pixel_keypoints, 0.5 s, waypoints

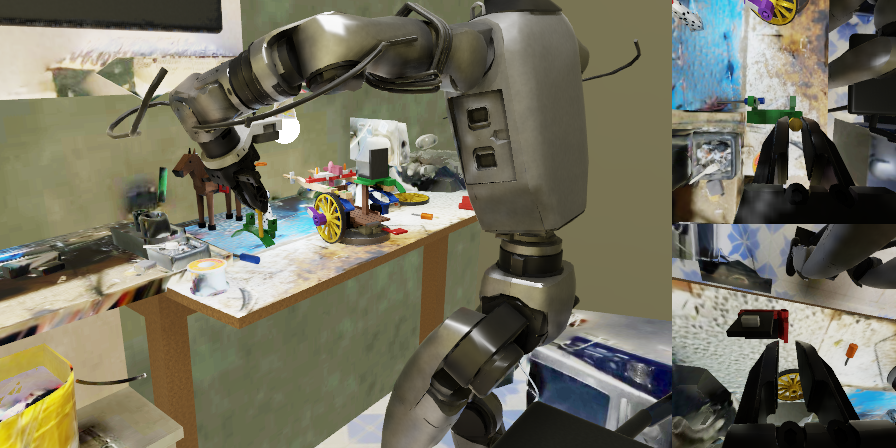R 280 -91 1120, -3 96 27, -52 21 -83, 15. L -106 -25 749, 35 70 62, 76 18 -62, 11. Camera 302, 0 -96 -29

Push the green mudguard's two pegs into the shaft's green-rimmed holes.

R642344501638431499634435504 L400317532449419533440417525
